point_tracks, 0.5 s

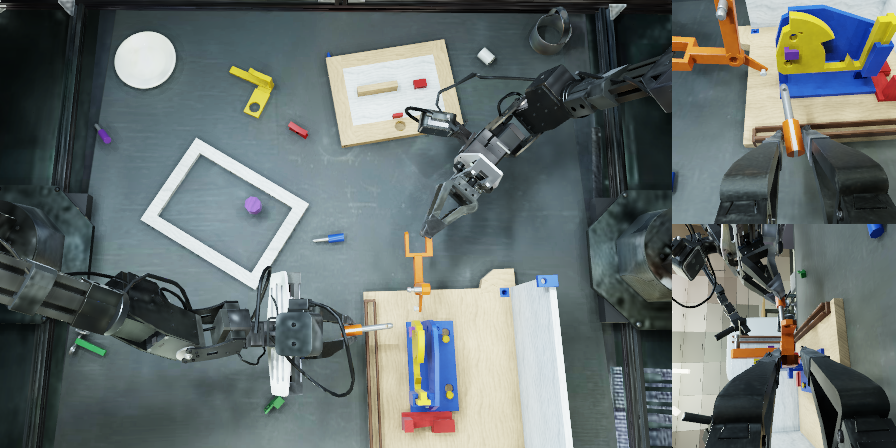R 128 9 780, -69 72 -3, 0 5 100, 13. L 15 143 762, 87 8 49, 2 98 -20, 13. Camera 857, 0 -20 -98
0: (488.1, 167.5, 0.784)
1: (430.8, 229.9, 0.764)
2: (426.9, 230.7, 0.797)
10: (264.2, 331.7, 0.704)
11: (347.6, 343.1, 0.759)
12: (346.9, 317.9, 0.766)

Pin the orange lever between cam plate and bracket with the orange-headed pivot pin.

0: (488.0, 178.2, 0.783)
1: (430.8, 241.6, 0.765)
2: (427.5, 241.8, 0.792)
10: (264.2, 331.7, 0.704)
11: (347.6, 340.7, 0.760)
12: (347.0, 320.2, 0.765)
